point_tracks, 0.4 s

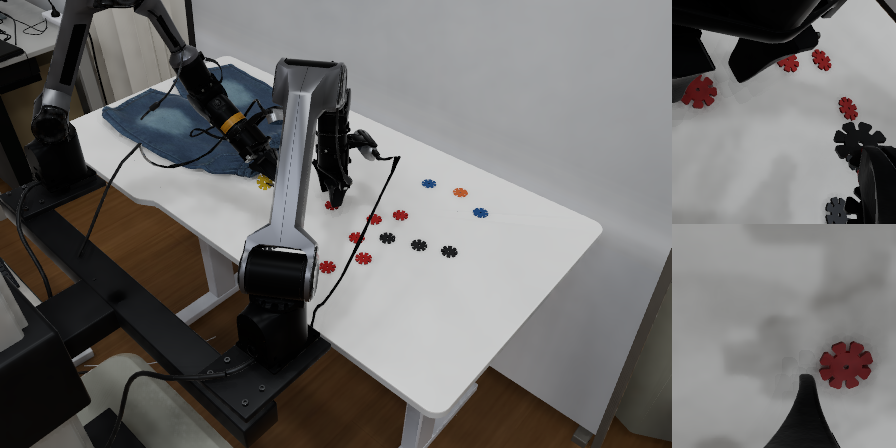R -8 -65 1233, -2 76 64, 36 61 -71, 49. L -106 -87 1146, 66 75 -2, -19 14 -97, 1. Camera 794, 0 -76 -66
0: (332.7, 144.4, 1.156)
1: (326.2, 183.8, 1.257)
2: (338.1, 202.5, 1.209)
10: (241.5, 133.5, 1.148)
11: (280.2, 179.7, 1.135)
12: (283.3, 179.0, 1.156)

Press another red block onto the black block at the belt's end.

0: (331.4, 151.9, 1.163)
1: (325.9, 189.6, 1.267)
2: (337.8, 208.9, 1.218)
10: (241.2, 133.3, 1.148)
11: (280.0, 179.5, 1.136)
12: (282.9, 178.9, 1.155)
